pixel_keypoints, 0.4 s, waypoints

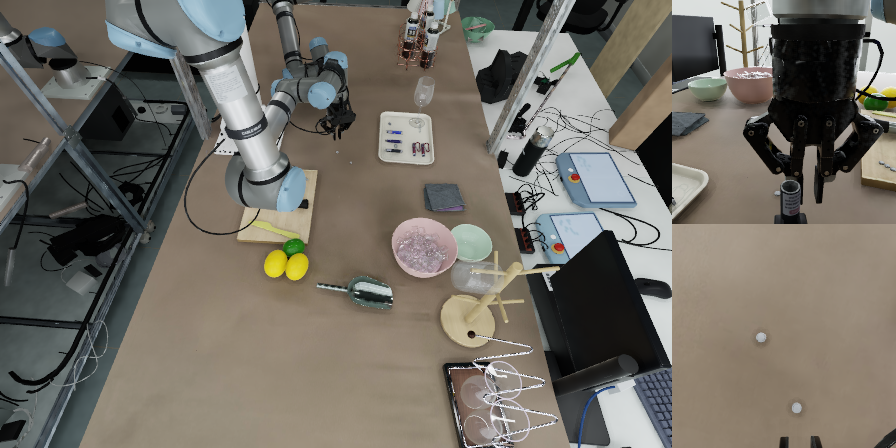R 3 -343 1368, 0 57 82, -96 22 -15, 18. L 3 -449 1386, 24 94 -23, -97 21 -15, 12. Camera 1011, 0 -57 -82

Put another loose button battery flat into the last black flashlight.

R501353541505387537498390538 L494292500498332501504330499
